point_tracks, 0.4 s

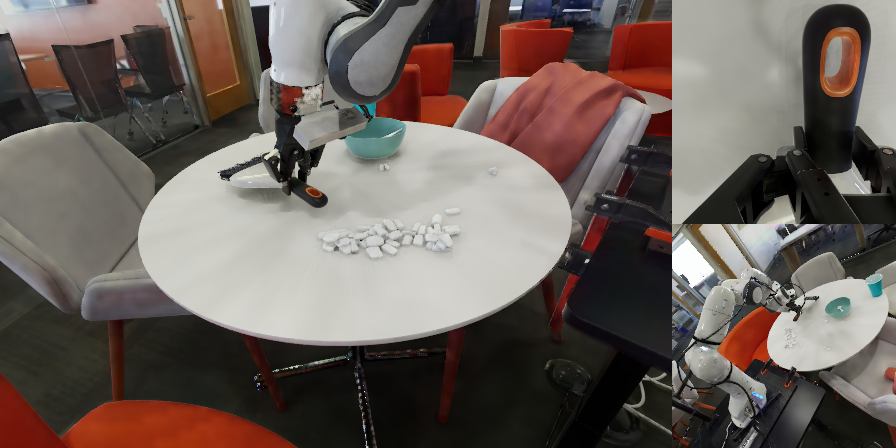R -84 -78 711, -9 74 67, -73 41 -55, 37. Camera 371, -7 -83 -55
0: (295.3, 131.4, 0.631)
1: (305.6, 180.8, 0.726)
2: (283.6, 190.6, 0.695)

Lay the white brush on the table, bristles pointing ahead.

0: (290.2, 138.3, 0.643)
1: (294.3, 188.8, 0.729)
2: (286.7, 192.5, 0.718)
